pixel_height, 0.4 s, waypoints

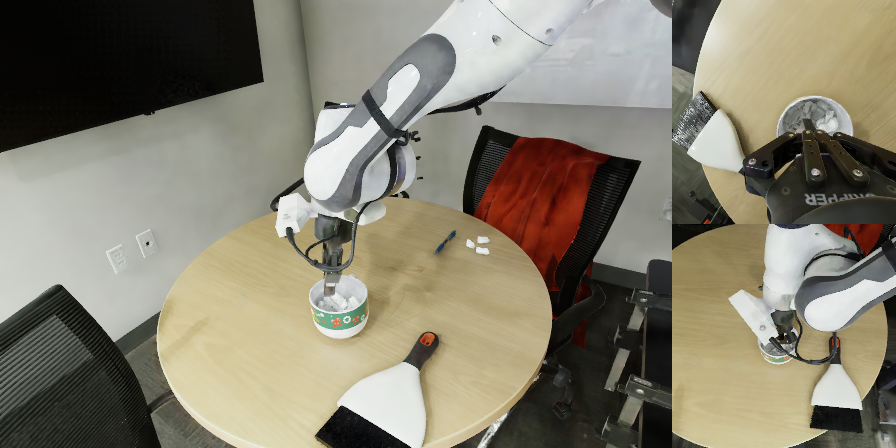R -59 473 595, -17 98 -9, -9 8 99, 0. Camera 587, -5 48 87, 100 10 0

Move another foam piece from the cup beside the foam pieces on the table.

R334286115501501498500
